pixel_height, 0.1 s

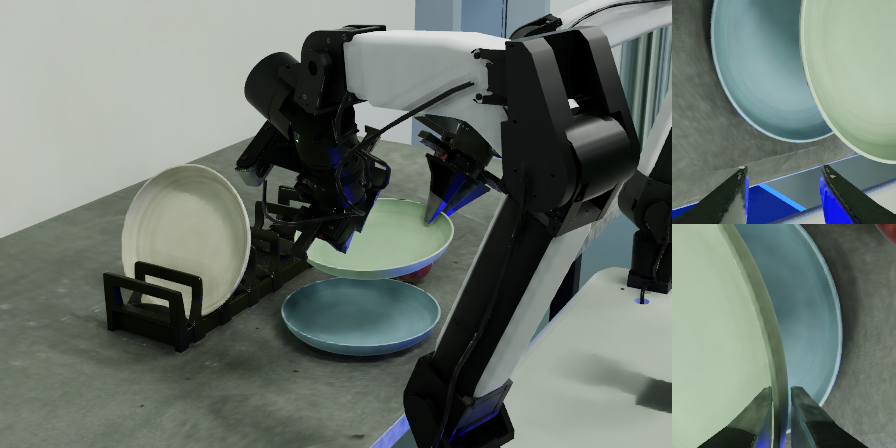R 126 447 1198, -49 83 -27, 69 56 46, 6. L 13 390 984, 13 83 54, 48 -53 70, 29. Camera 573, 0 36 93, 100 0 0

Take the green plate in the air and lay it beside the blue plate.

R434221125491498508494 L345232189502485484501
